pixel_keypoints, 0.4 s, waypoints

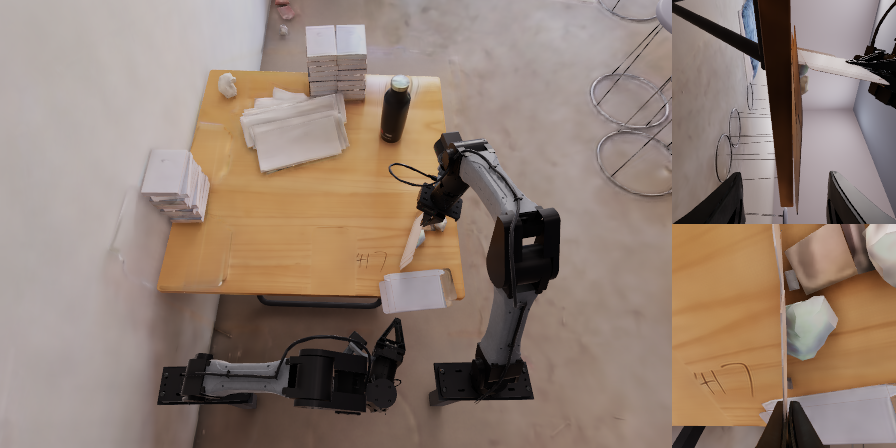R 219 -7 1005, -28 54 79, 91 41 3, 3. L 143 249 989, 31 -84 45, 2 -47 -88, 42. Camera 986, -1 -47 -88

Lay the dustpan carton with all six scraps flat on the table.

R613445510589492506595493507 L549700512560622516558632509
